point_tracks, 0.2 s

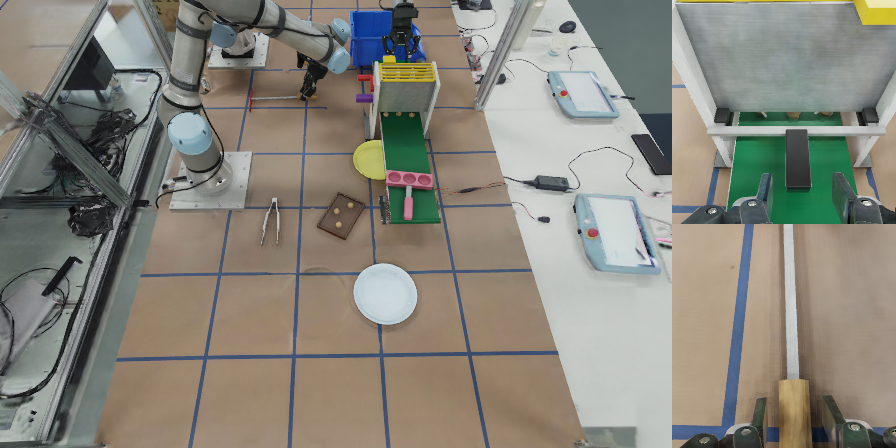R -134 -528 1426, -49 46 74, -5 -87 50, 42. L 234 -588 1284, 0 97 26, -100 0 1, 46. Camera 998, -1 -50 -87
0: (316.4, 71.3, 1.337)
1: (303.2, 99.5, 1.411)
2: (303.2, 89.2, 1.441)
10: (401.3, 27.5, 1.254)
11: (390.8, 63.9, 1.285)
12: (408.7, 63.8, 1.284)

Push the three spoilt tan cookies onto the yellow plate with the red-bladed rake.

0: (316.0, 72.0, 1.340)
1: (302.8, 100.1, 1.413)
2: (302.7, 89.8, 1.444)
10: (401.3, 27.5, 1.254)
11: (390.7, 63.9, 1.285)
12: (408.8, 63.9, 1.284)
